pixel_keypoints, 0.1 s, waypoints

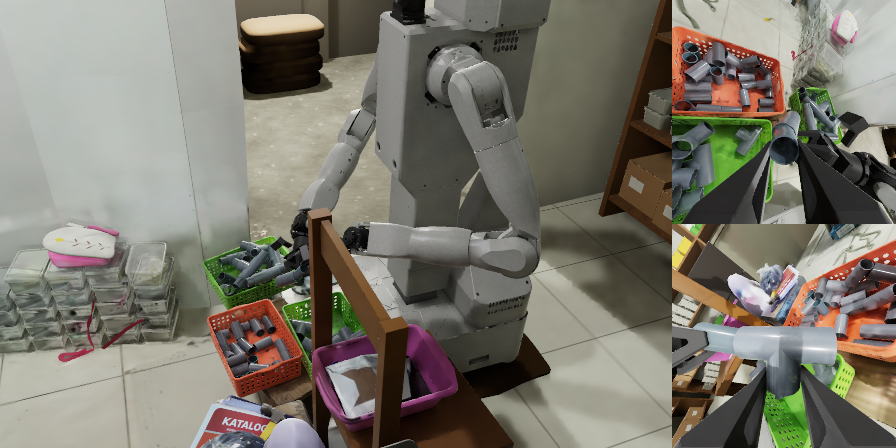R -120 169 1920, -8 79 -61, -61 45 65, 38. L -93 137 1834, -74 45 50, -28 -88 38, 30. Base. Camera 1411, 0 -83 -56

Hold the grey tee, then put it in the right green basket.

R465533499462578505459581493 L499550503467565499468574506 B500500500
